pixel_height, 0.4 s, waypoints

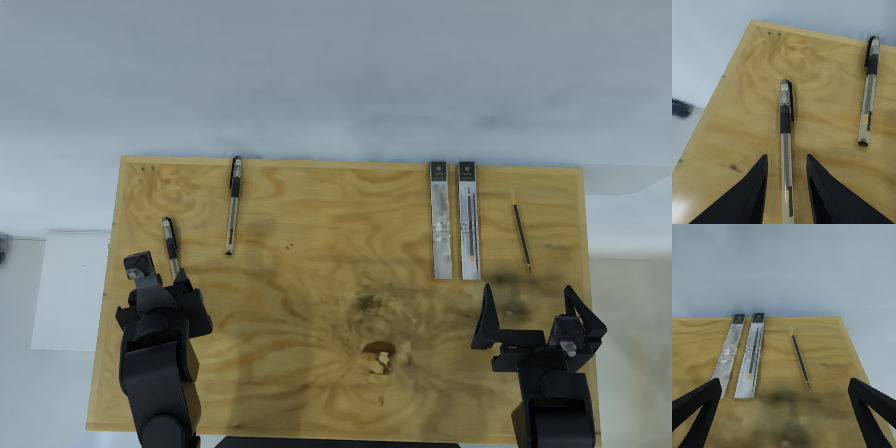R 240 730 73, 1 36 93, 100 1 -2, 99. L -226 774 98, -16 70 69, 97 0 23, 30. Camera 816, 0 98 22, 100 0 0

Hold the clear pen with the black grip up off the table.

L176273008499497500501
